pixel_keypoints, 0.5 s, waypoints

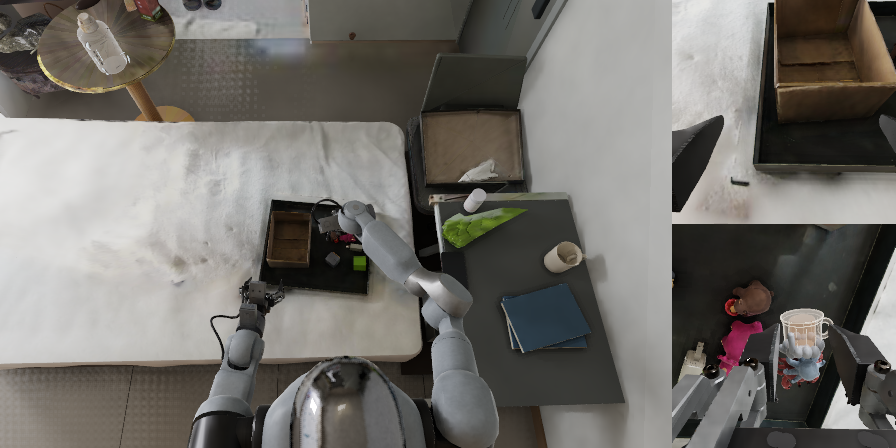R -3 -2 1484, -19 5 98, -22 -98 1, 34. L -226 179 1334, 7 -53 85, 100 8 -3, 98. Camera 1451, 1 -41 -91

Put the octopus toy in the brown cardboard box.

R467514454456522453458503454
